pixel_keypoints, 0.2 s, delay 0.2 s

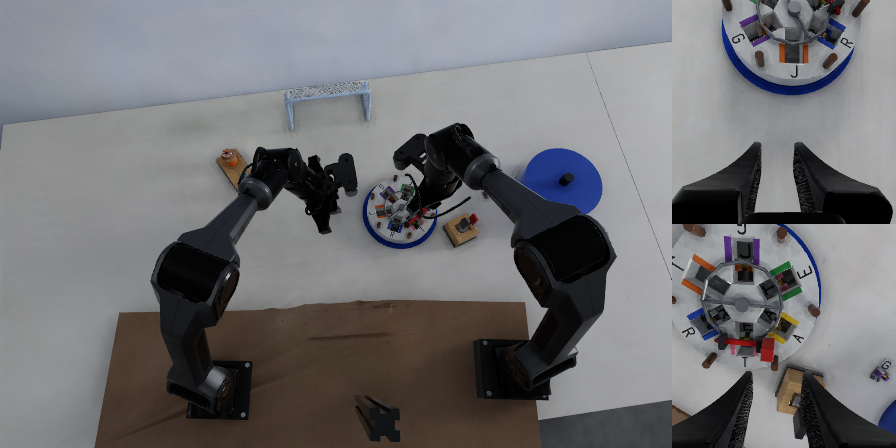R 202 -54 945, 4 34 94, 75 -63 20, 33. L -4 -43 976, 40 25 88, 14 93 -33, 24. Camera 991, -1 -33 -95

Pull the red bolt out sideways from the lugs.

R604432512584477512600459510 L473443500500482501497458499
